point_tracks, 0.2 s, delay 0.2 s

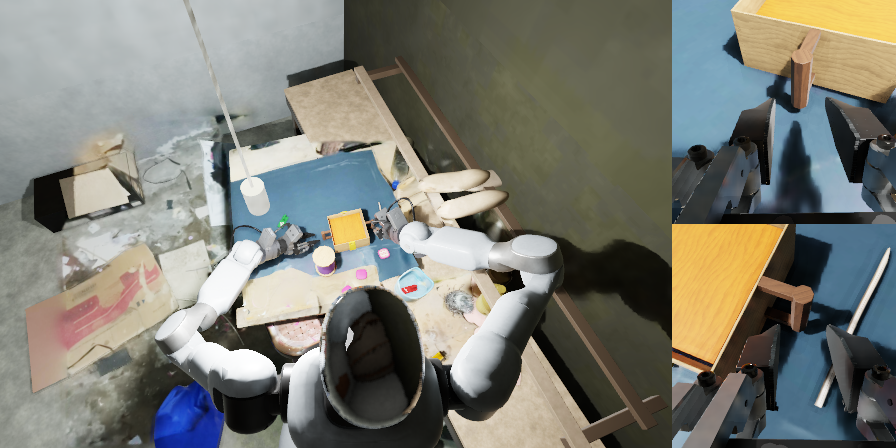R 154 7 1438, -29 -11 95, 83 -52 20, 30. L -79 53 1449, 75 -16 64, 55 69 -48, 33. Camera 1342, -2 -50 -87
0: (390.8, 230.1, 1.324)
1: (371.6, 229.4, 1.433)
2: (382.4, 222.5, 1.443)
10: (288.6, 244.3, 1.373)
11: (318.7, 243.1, 1.436)
12: (311.4, 233.2, 1.462)

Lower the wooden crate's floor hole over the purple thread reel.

0: (388.2, 228.2, 1.347)
1: (369.8, 227.8, 1.456)
2: (378.7, 221.8, 1.465)
10: (294.2, 243.0, 1.386)
11: (323.8, 241.7, 1.450)
12: (316.4, 232.2, 1.475)
